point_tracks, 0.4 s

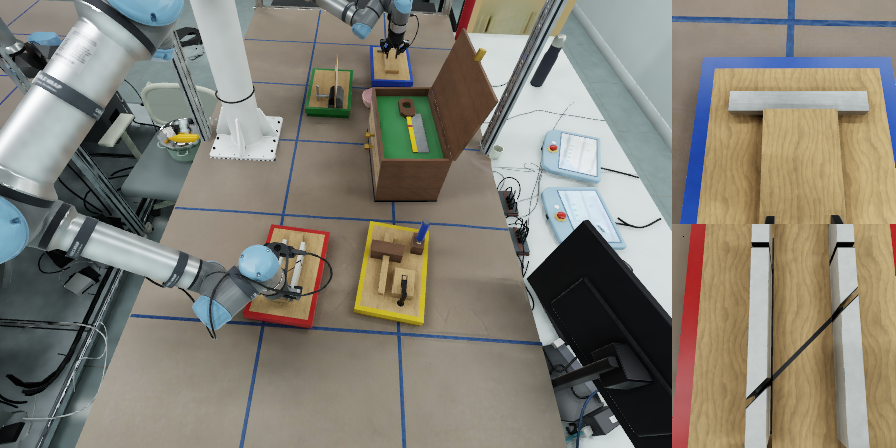R -158 207 994, 2 42 91, 99 13 -8, 58. L 276 -834 1710, 0 26 97, 100 4 -1, 42. Camera 1006, 1 -57 -82
0: (273.8, 285.1, 0.884)
1: (268.0, 293.8, 0.997)
2: (294.6, 297.8, 0.991)
10: (395.8, 36.6, 1.594)
11: (397.9, 55.8, 1.710)
12: (385.5, 55.4, 1.710)

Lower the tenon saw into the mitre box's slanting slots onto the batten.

0: (272.7, 283.6, 0.872)
1: (267.1, 292.5, 0.984)
2: (293.8, 296.5, 0.978)
10: (395.8, 36.6, 1.594)
11: (398.0, 55.8, 1.710)
12: (385.5, 55.3, 1.710)
